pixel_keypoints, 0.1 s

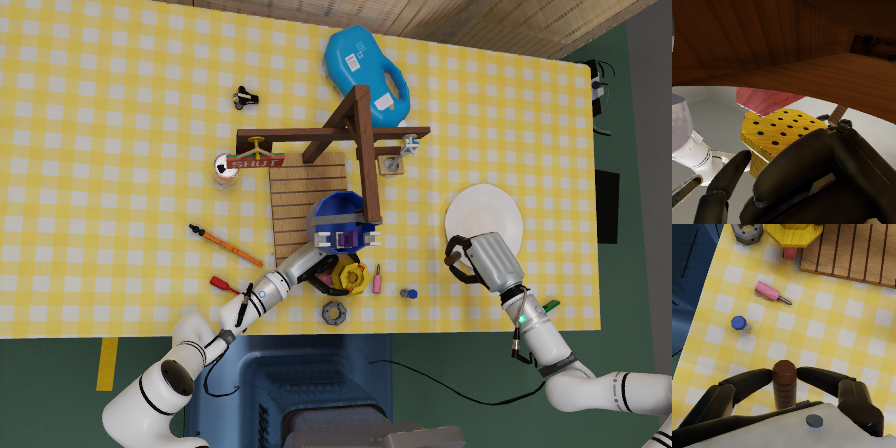R 230 75 970, -63 14 76, -23 -97 -1, 18, tips -7 79 132, -5 121 138, -14 89 85, -32 88 81, -51 93 79. L 29 104 960, 93 38 4, 34 -88 33, 58, tips 13 58 135, 15 135 143, 20 86 84, 37 87 77, 56 94 73. Camera 1032, 25 -9 -96

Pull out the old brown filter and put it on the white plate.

R668541511620554518618540518t500500500 L459544500517566492512588508t500500500i500500500
